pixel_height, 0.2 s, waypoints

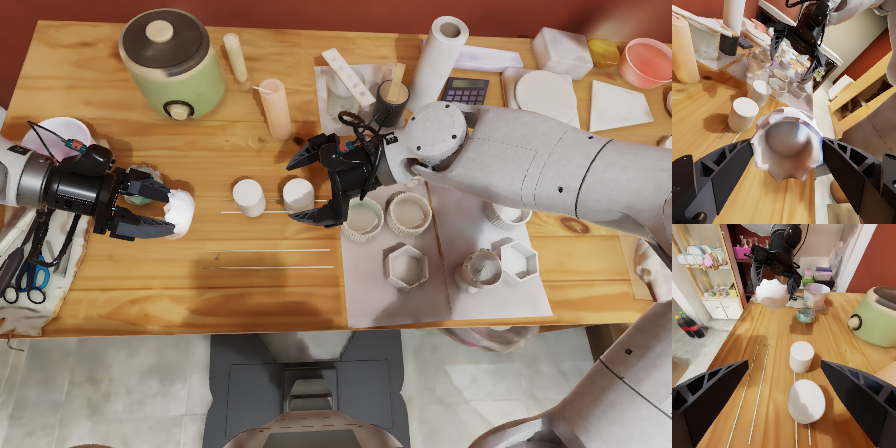R -30 551 258, -84 54 -6, -9 -3 100, 87. L -231 554 213, 86 50 -5, 23 -48 -85, 79. Camera 721, 6 94 34, 100 -7 0

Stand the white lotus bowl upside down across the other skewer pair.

R294196195491506554501 L219199196488488448479
